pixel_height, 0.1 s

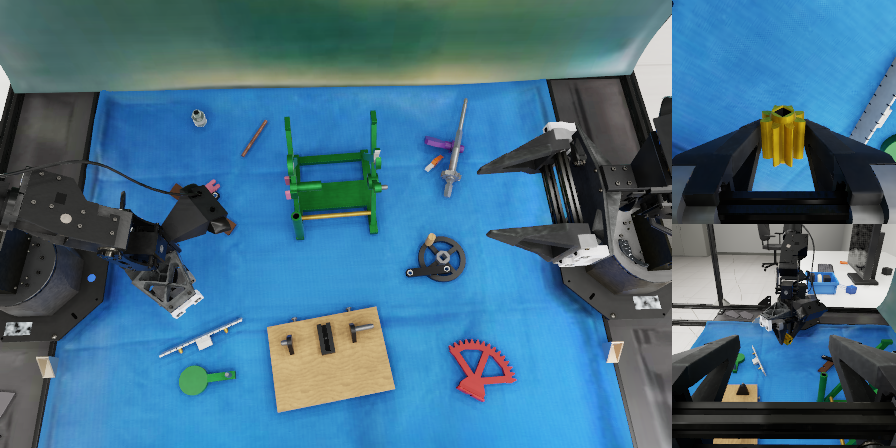R 174 457 204, -100 -5 -6, -6 -3 100, 67. L -250 707 180, 0 100 0, 65 -1 -76, 27. Camera 771, 0 93 36, 100 0 0

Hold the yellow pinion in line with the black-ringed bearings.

R499200314 L174279065500500500488
